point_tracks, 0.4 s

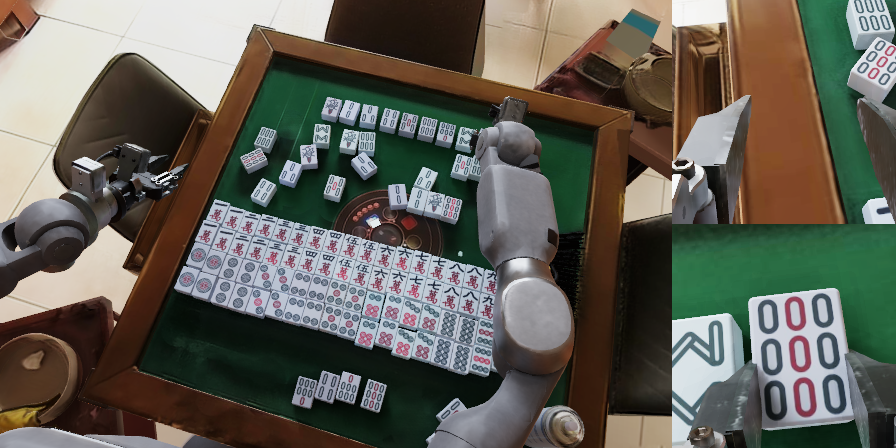R 340 -185 1155, 16 -20 97, 96 25 -10, 34. L -313 -119 989, 35 -46 82, 91 39 -17, 44. Camera 992, 0 -39 -92
0: (493.7, 144.9, 1.039)
1: (474.2, 139.7, 1.158)
2: (498.0, 145.3, 1.152)
10: (133.5, 187.1, 0.890)
11: (189.2, 168.7, 0.983)
12: (161.1, 156.6, 0.994)

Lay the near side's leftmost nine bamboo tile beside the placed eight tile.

0: (492.9, 146.6, 1.044)
1: (476.3, 141.8, 1.163)
2: (494.8, 146.1, 1.158)
10: (133.4, 187.0, 0.890)
11: (189.2, 168.6, 0.983)
12: (160.8, 156.4, 0.994)
